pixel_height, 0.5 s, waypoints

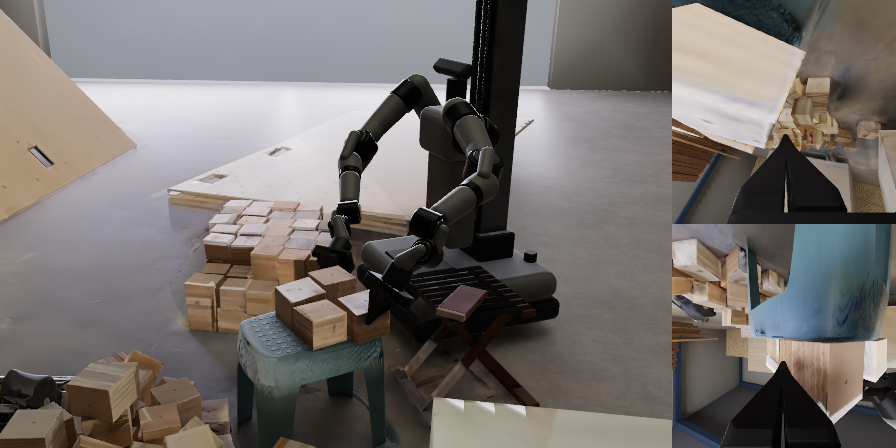R -38 720 1549, -39 44 -81, 90 1 -43, 0. L 73 695 1302, -52 83 -20, 69 26 -68, 0. Camera 1050, 0 34 94, 100 0 0

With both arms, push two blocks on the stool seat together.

R326285331500500500500 L366317356499500500500
